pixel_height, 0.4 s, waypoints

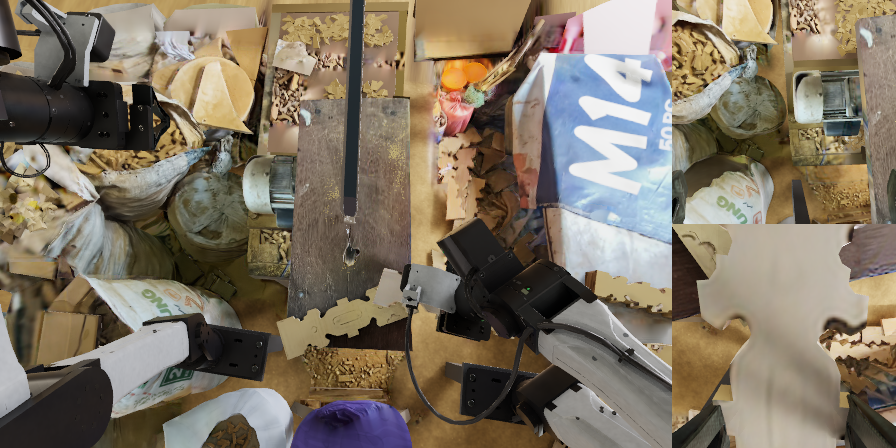R 131 668 54, -20 98 5, 22 0 97, 58. L -291 415 256, 4 89 46, 100 1 -10, 98. Camera 1123, -7 96 27, 100 7 0

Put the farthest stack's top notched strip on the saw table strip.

R373315465499454497472
